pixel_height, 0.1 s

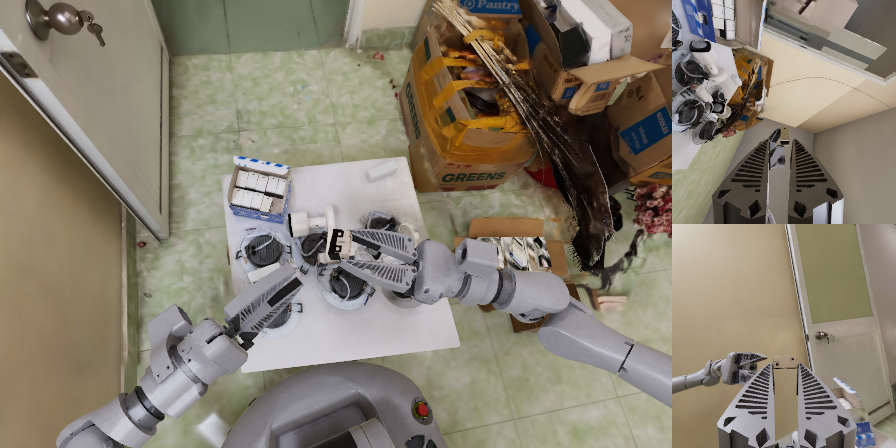R 91 610 194, -97 -14 18, 15 17 97, 42. L -6 617 144, 73 -6 68, -26 -94 20, 38. Base. Camera 917, 10 93 36, 99 -11 0

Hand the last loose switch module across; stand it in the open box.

R352250306500500500490 L299276300498499495502 B500500500
